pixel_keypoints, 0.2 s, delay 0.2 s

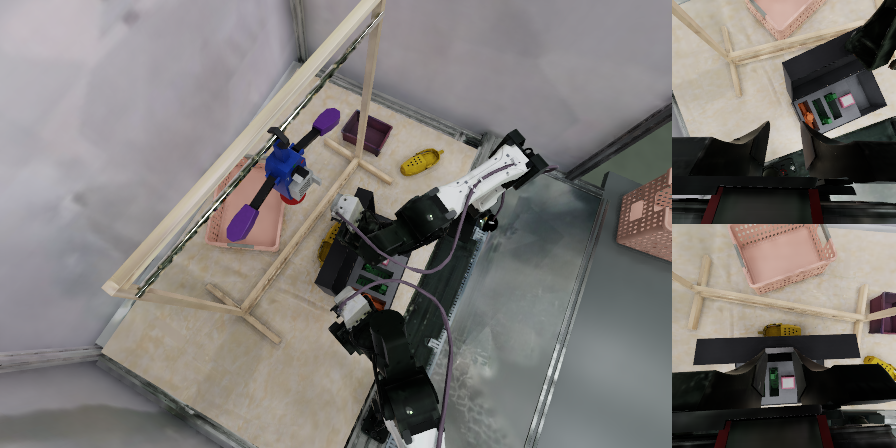R 29 26 821, -71 -11 70, 41 -87 28, 40. L 30 209 744, -51 -34 79, 74 -64 20, 50. Camera 1007, 0 -31 -95

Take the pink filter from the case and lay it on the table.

R551525500505537497519494503 L547692500526623501501658499
